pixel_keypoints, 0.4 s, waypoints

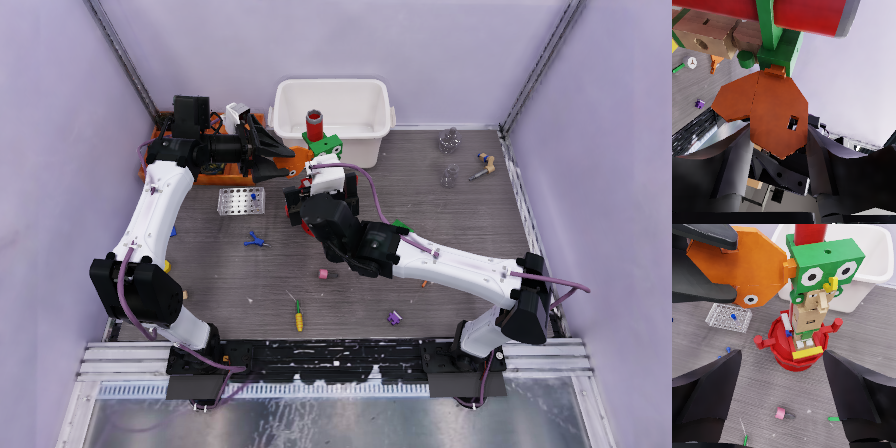R -40 -62 795, -27 -69 67, 96 -24 14, 86. L -104 -129 778, 92 -7 39, 27 -60 -75, 50. Camera 968, 0 -49 -87

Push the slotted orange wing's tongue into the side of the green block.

R496517500456466500506448501 L394403509456388513451417499
